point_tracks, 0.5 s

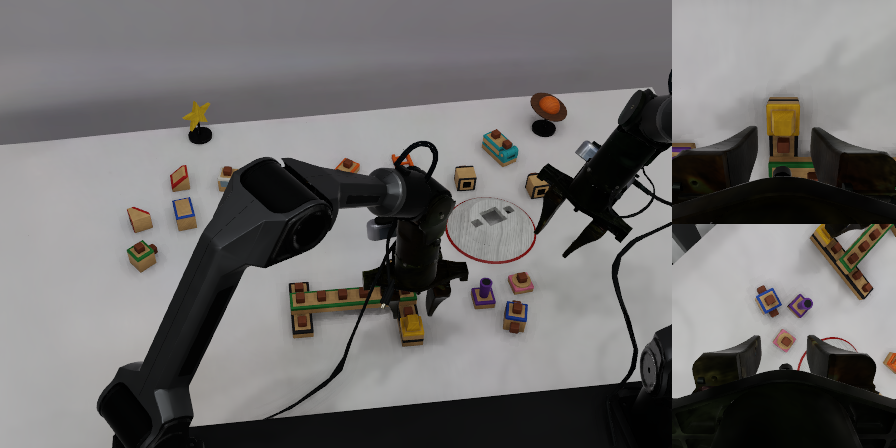R 315 18 1207, -39 69 61, -74 -63 24, 44. L 110 118 1220, 2 67 74, -99 9 -5, 43. Camera 1047, 0 -68 -73
0: (605.9, 175.4, 1.134)
1: (574.9, 250.6, 1.200)
2: (539.2, 222.3, 1.215)
10: (416.5, 252.0, 1.131)
11: (390.7, 308.1, 1.218)
12: (434.0, 304.0, 1.222)

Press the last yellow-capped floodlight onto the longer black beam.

0: (605.7, 175.5, 1.134)
1: (574.9, 250.8, 1.200)
2: (539.0, 222.4, 1.215)
10: (353.3, 250.3, 1.128)
11: (329.7, 304.3, 1.217)
12: (373.5, 300.7, 1.222)
